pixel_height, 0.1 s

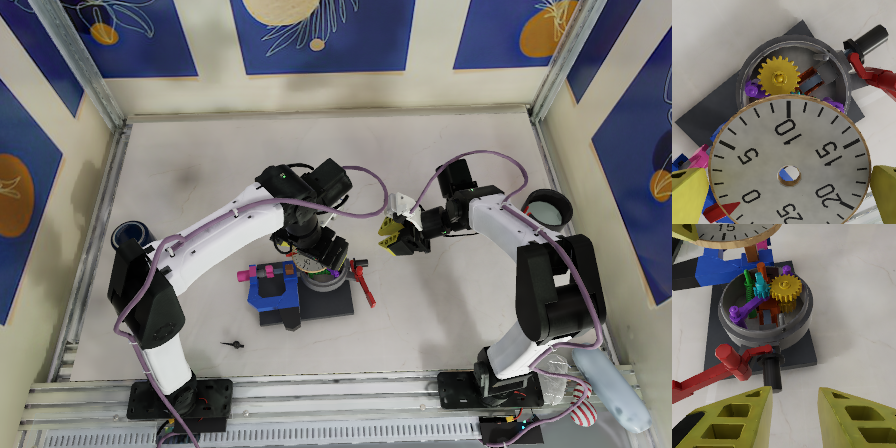R 89 840 460, -85 53 -2, 1 6 100, 22. L -55 807 414, 9 99 11, 88 -3 -47, 83. Camera 977, -1 86 51, 100 1 0

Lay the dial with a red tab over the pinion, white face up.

R388244127501488515495 L321248162509495501460
